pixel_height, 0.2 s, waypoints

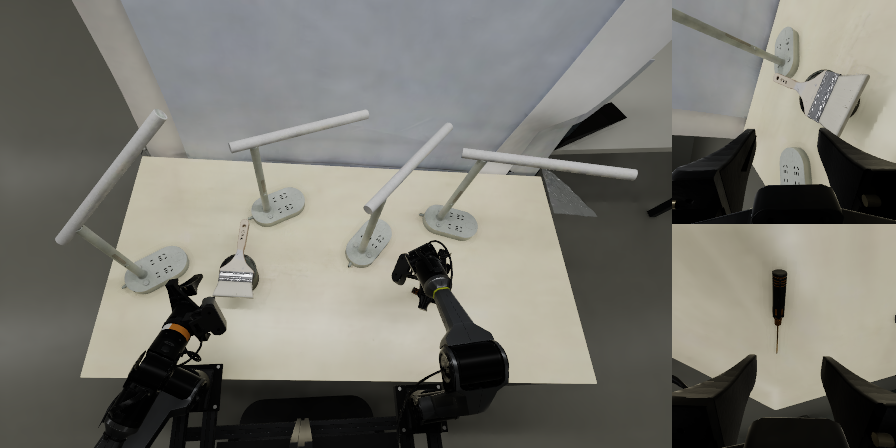R 346 941 266, 43 90 -3, 42 -17 89, 59. L -240 846 219, 15 55 82, 32 76 -57, 60. Camera 1066, 7 90 42, 100 -8 0

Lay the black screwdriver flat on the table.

done
